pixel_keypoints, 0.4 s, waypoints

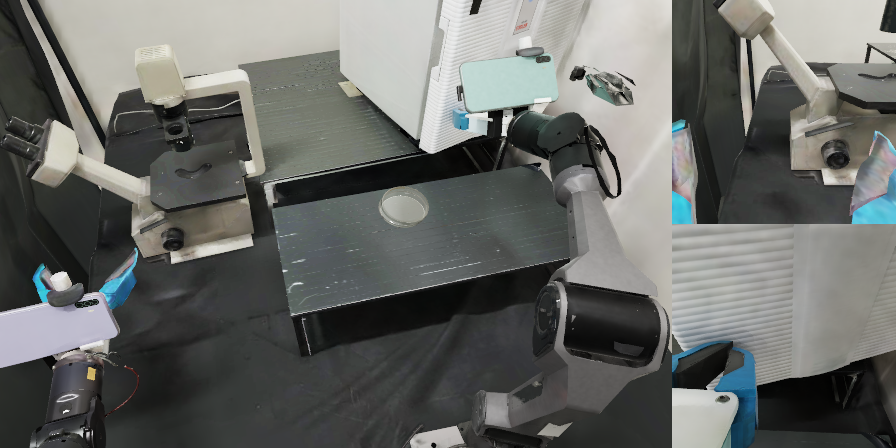R 242 -206 829, -17 -38 91, 98 -14 12, 0. L -405 59 719, -28 -66 70, 96 -22 18, 109. Camera 776, -1 -66 -75

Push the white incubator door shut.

R651352508616339507625337507 L244636490294532488208563485
